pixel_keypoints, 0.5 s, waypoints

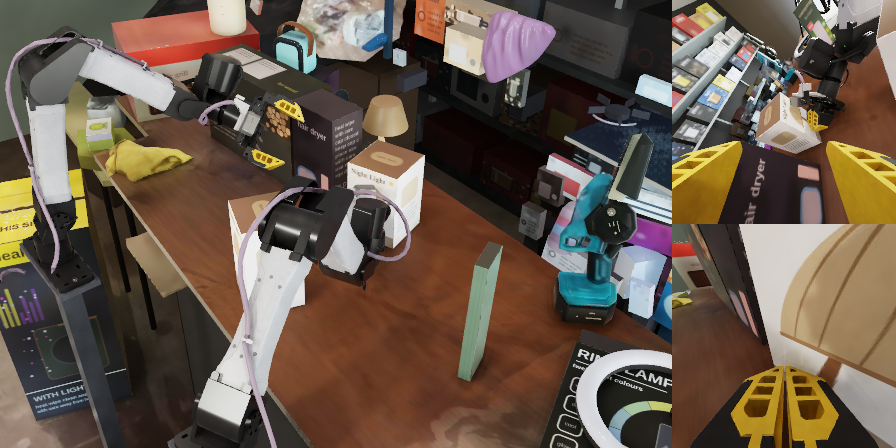R 39 -6 1427, -7 -36 93, 100 0 7, 0. L -93 -166 1357, 90 42 -14, -42 91 1, 85. Camera 884, 0 -81 -59

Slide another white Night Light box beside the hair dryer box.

R525529497514496498524496498 L398337494441412495464335496
